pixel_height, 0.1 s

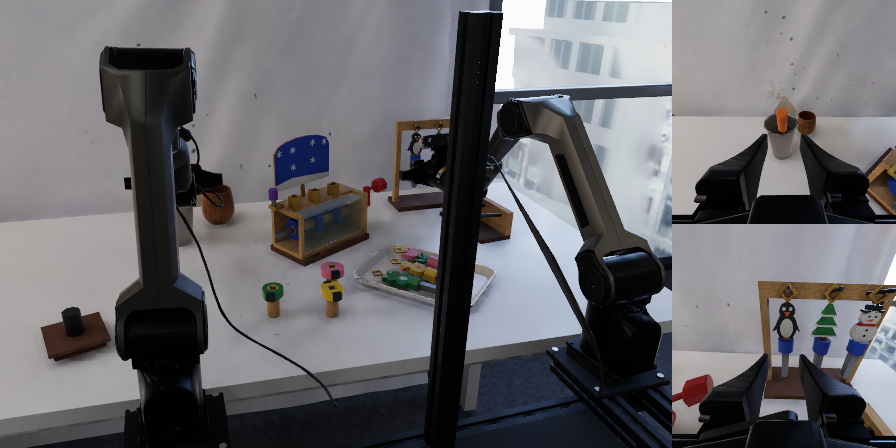R 203 401 1277, -26 10 96, 96 -1 27, 39. L -300 341 1007, -26 24 93, 96 4 26, 42. Camera 528, 0 40 92, 100 0 0

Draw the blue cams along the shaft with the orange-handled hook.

R422165127500500500501 L173172197503498500501
